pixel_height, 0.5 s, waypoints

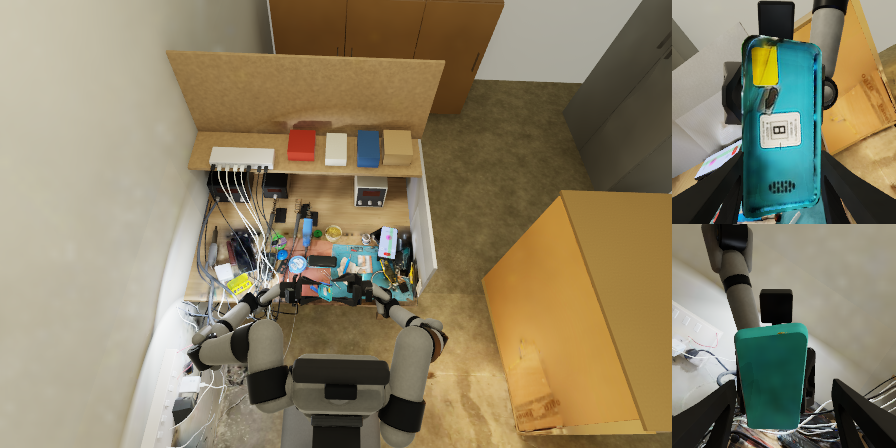R 24 1194 449, -94 -30 -17, 2 -55 84, 61. L -29 1220 455, 100 -1 -2, -1 54 -84, 46. Camera 1369, 2 86 51, 100 -3 0

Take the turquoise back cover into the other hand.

R329293174498495509499 L319291150500500500488
